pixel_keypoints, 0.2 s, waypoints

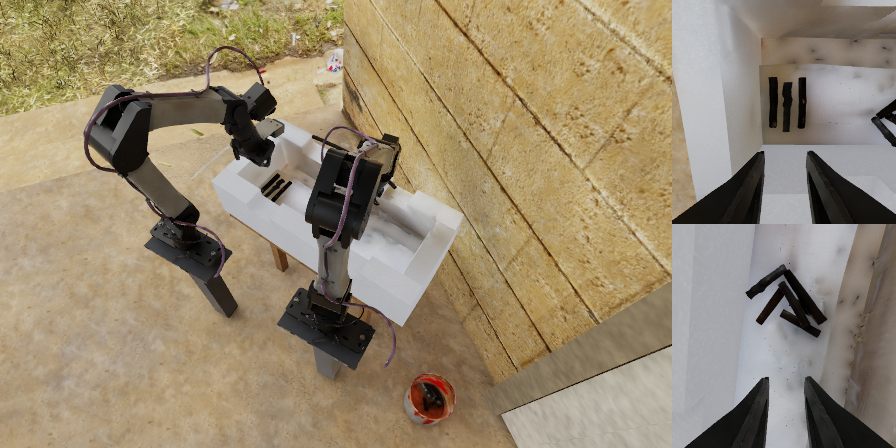R 38 -37 1056, -31 41 86, 43 -74 51, 25. L -201 -173 1107, 13 35 93, 81 49 -31, 30. Camera 1401, 0 -52 -85

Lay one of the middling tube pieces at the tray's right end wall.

R525436525505481519507464516 L412368498434412498419398500
